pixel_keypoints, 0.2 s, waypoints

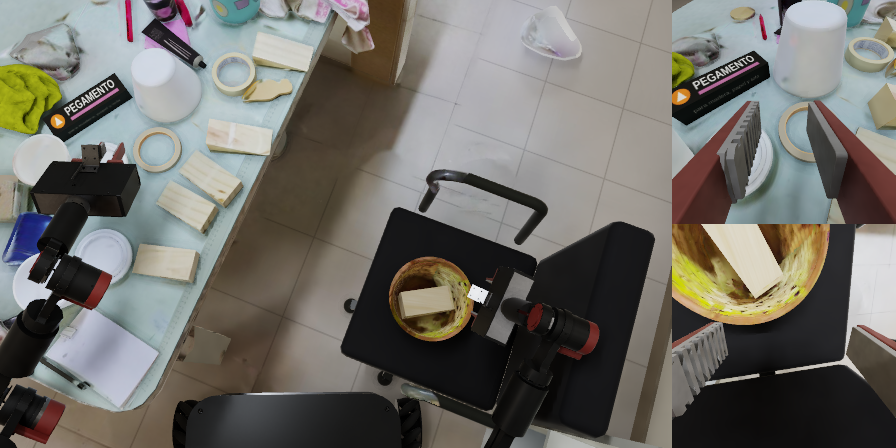R 313 157 1207, -4 2 100, 42 -91 3, 70. L -400 -131 1013, 2 -64 77, 100 4 0, 26. Camera 1080, 0 -25 -97

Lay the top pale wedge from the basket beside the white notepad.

R616598536600640521596579536 L253450500291391500262390500
